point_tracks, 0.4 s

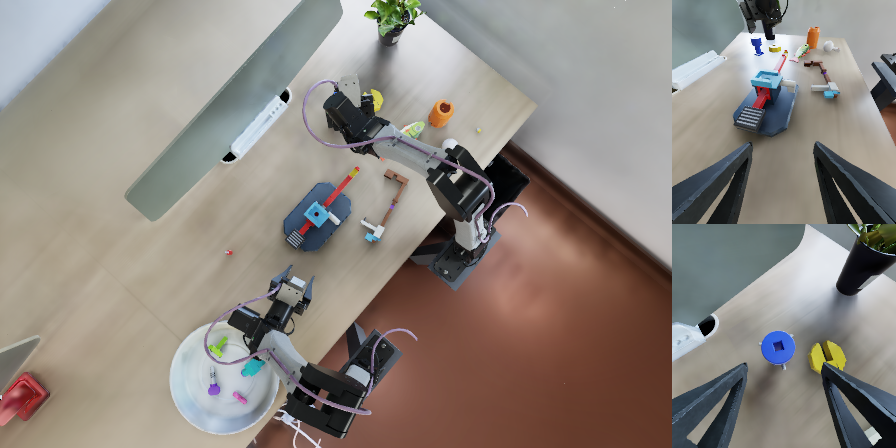R 30 -332 1112, -12 -63 77, 98 -20 -1, 75. L -94 135 1074, 40 -76 51, 89 44 -4, 60. Camera 1176, 0 -10 -100
0: (353.5, 121.9, 1.020)
1: (330.0, 106.1, 1.112)
2: (364.0, 99.2, 1.111)
10: (278.9, 314.9, 1.013)
11: (313.9, 281.9, 1.072)
12: (287.0, 268.3, 1.075)

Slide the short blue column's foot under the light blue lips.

0: (352.6, 122.1, 1.021)
1: (327.6, 107.5, 1.113)
2: (361.7, 99.9, 1.114)
10: (278.9, 314.9, 1.013)
11: (314.0, 282.0, 1.072)
12: (286.9, 268.3, 1.075)
